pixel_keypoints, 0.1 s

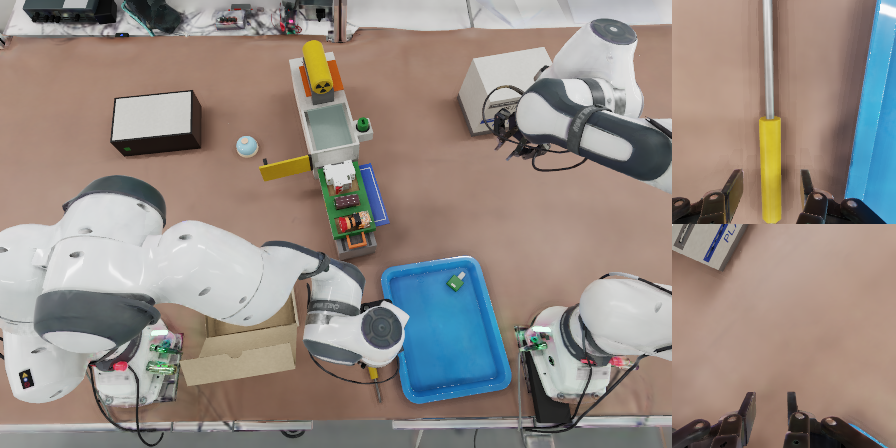R 394 -168 925, -8 36 93, 71 67 -20, 27. L 87 324 968, 3 43 90, 97 -22 7, 46. Camera 1053, -1 -35 -94

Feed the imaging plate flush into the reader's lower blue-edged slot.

R686352534646390522656410522 L536683448546690453521699454
